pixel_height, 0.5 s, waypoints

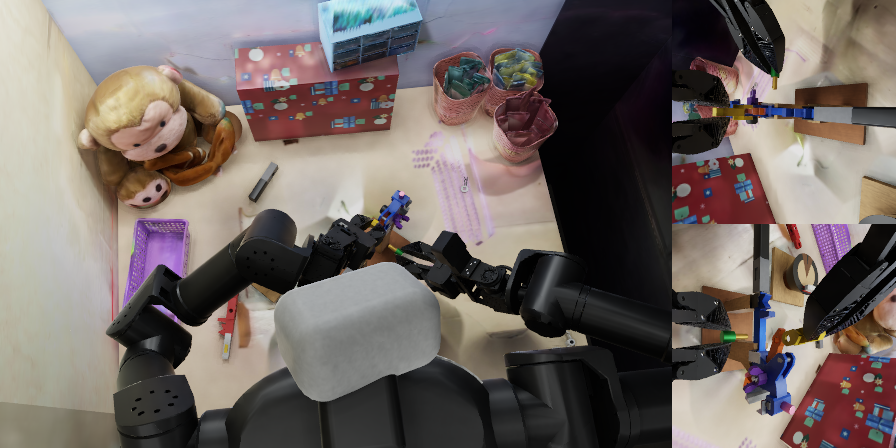R 119 1120 356, -59 65 48, 60 -5 80, 13. L 56 1038 391, 37 75 54, -82 -1 58, 10. Camera 1266, -2 93 35, 100 2 0

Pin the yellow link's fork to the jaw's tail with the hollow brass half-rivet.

R403255146500500500487 L374227224500500500490
